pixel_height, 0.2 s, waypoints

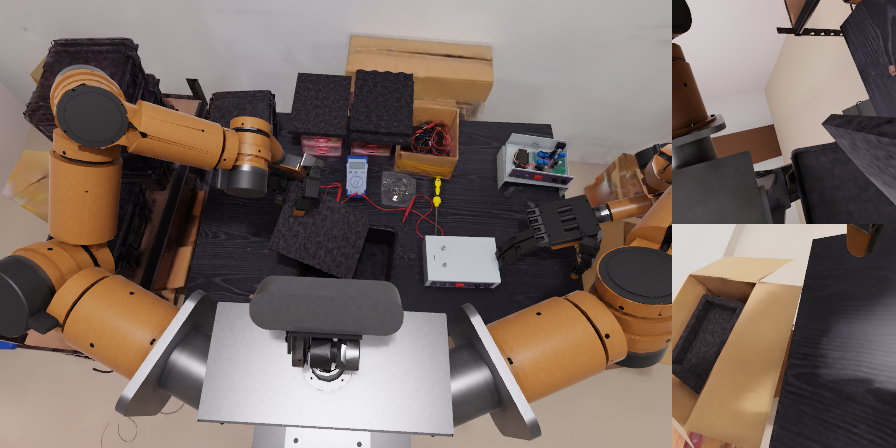R 601 1080 382, 32 84 -44, 68 -52 -51, 150, tips -94 -46 167, -184 -206 115, -158 -228 112, -37 -90 44, -18 -109 36. L -115 934 459, -7 41 -91, -42 81 40, 0, tips -99 87 135, -92 102 126, -44 76 96, -37 90 42, -18 109 35. Camera 1194, -1 91 43, 100 1 0

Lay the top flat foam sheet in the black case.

R553264115500500500500t500500500i500500500m500501499r500500500l500500500 L294217260500500500500t500500500i500500501m500500500r500500500l500500500
